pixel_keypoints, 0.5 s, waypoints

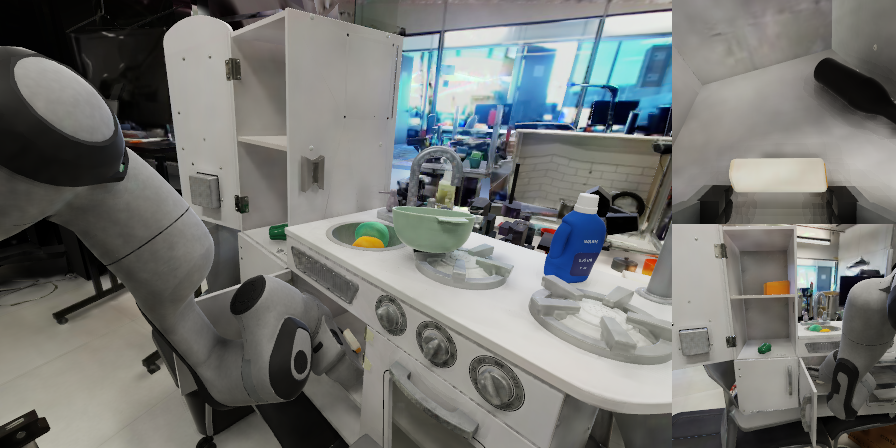R 18 249 685, 54 51 67, 46 49 -74, 52. Camera 484, 3 -95 -32

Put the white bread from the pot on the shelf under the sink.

R478652499503655507522705486
